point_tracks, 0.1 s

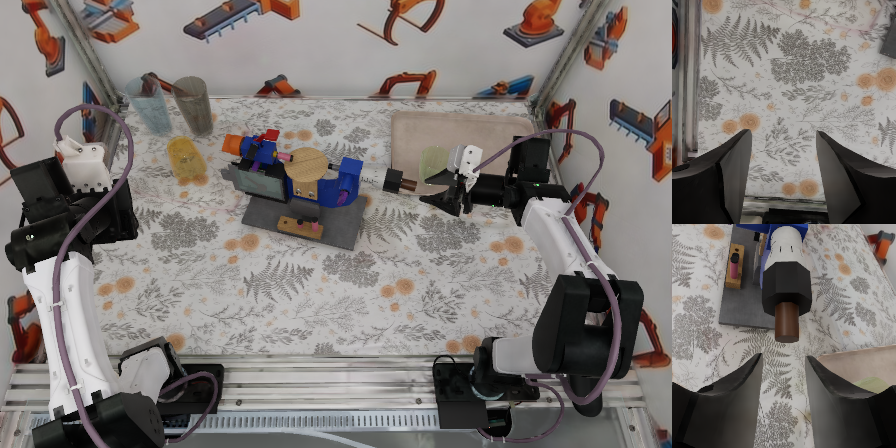R 180 -68 903, -91 -16 39, 26 -94 23, 34. L -387 -4 820, -8 -27 96, 99 -8 6, 52. Camera 954, 2 -49 -87
0: (492.2, 197.6, 0.856)
1: (425.3, 201.9, 0.896)
2: (431.3, 176.6, 0.909)
10: (88.5, 242.4, 0.705)
11: (138.3, 220.0, 0.822)
12: (96.9, 223.3, 0.818)

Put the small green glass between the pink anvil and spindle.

0: (509.2, 196.2, 0.845)
1: (441.5, 200.5, 0.896)
2: (449.9, 175.6, 0.914)
10: (88.4, 242.3, 0.705)
11: (138.5, 220.1, 0.822)
12: (96.7, 223.3, 0.818)
